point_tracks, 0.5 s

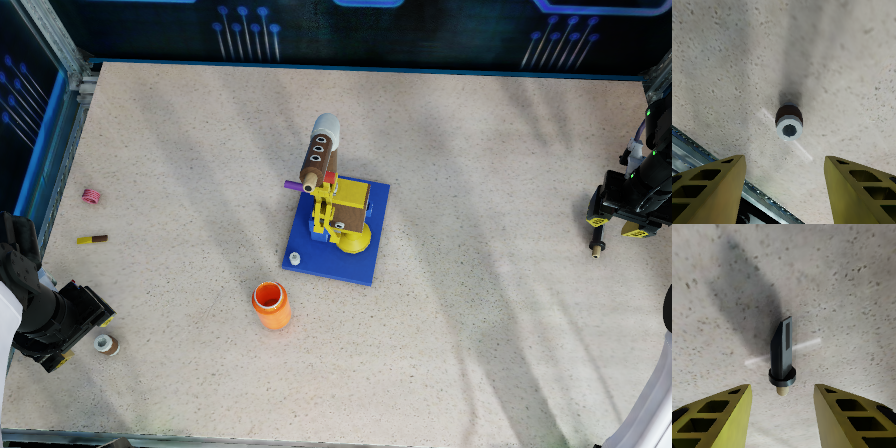R 452 1 851, -1 49 87, 93 32 -17, 39. L -356 159 734, -1 42 91, 66 -68 32, 50. Camera 826, 1 -43 -90
0: (651.7, 183.7, 0.746)
1: (593.6, 218.9, 0.856)
2: (630.4, 230.6, 0.846)
10: (41.1, 313.4, 0.626)
11: (103.8, 317.9, 0.746)
12: (63.1, 355.0, 0.723)

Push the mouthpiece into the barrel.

0: (641.8, 190.2, 0.767)
1: (586.4, 223.4, 0.876)
2: (622.1, 234.6, 0.867)
10: (54.8, 318.4, 0.651)
11: (113.4, 322.0, 0.771)
12: (74.6, 358.1, 0.748)
